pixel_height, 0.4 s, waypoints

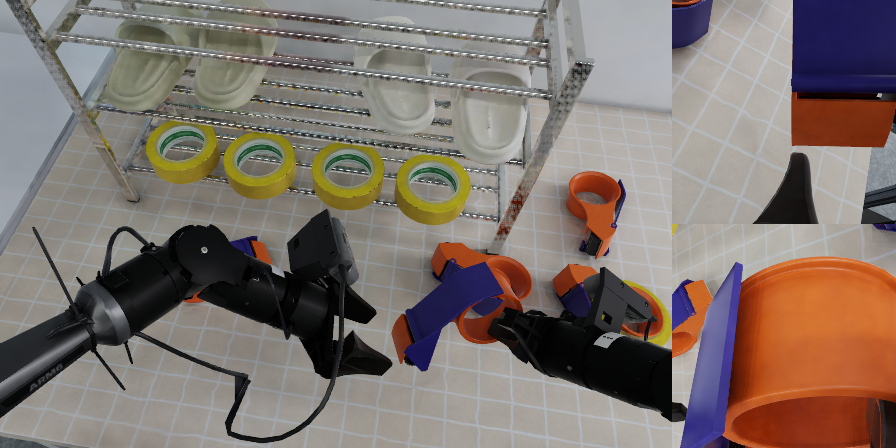R 196 575 227, -43 73 52, 78 60 -19, 8. L 39 556 211, 79 60 -12, 14 -38 -91, 70. Camera 768, 0 84 55, 100 0 0

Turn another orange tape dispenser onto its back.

R457334161464522511492 L304362171524489543498
